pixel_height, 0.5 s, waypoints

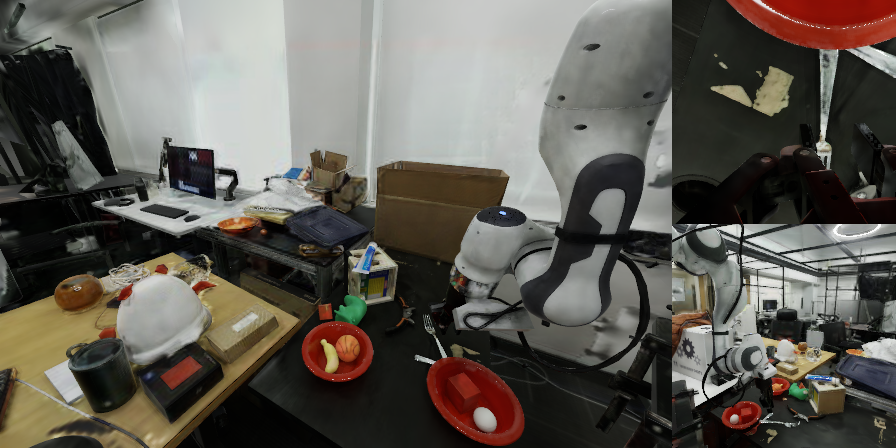R 293 471 487, 2 97 24, -100 2 3, 31. Camera 563, 0 36 93, 100 -1 0

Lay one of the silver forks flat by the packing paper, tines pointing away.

R440331051500496502501
